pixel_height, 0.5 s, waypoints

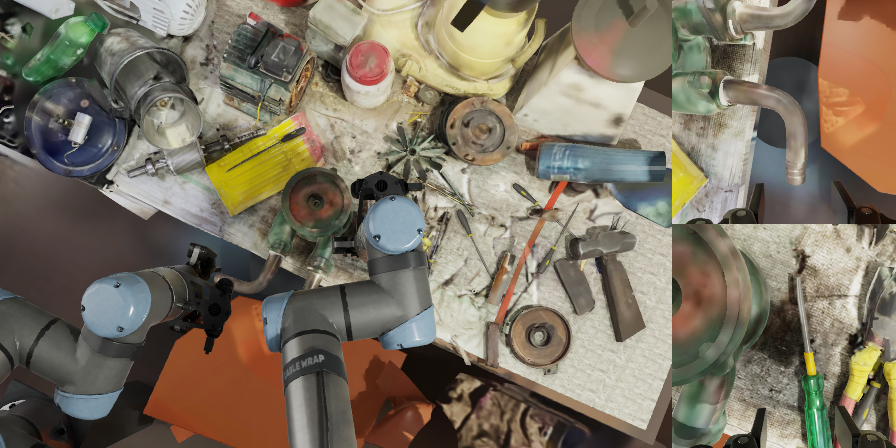R 60 1199 138, -5 100 0, 100 5 1, 50. L -207 1173 82, 21 96 15, -25 21 -94, 50. Camera 1278, 0 99 15, 100 0 0

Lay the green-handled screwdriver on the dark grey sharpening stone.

R377247071500483502499 L210283105500500500501
